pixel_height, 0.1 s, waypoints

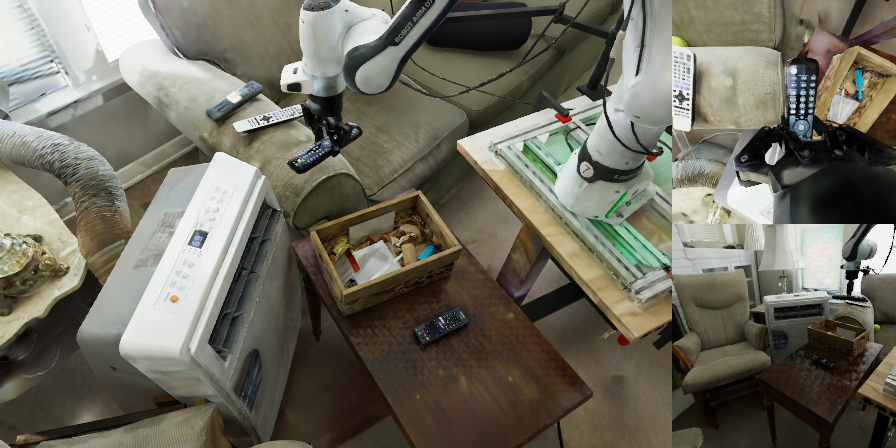R -22 771 805, 1 100 -2, 70 -2 -71, 51. Camera 1023, 0 80 60, 100 0 0

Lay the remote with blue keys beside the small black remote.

R343157252502500500460
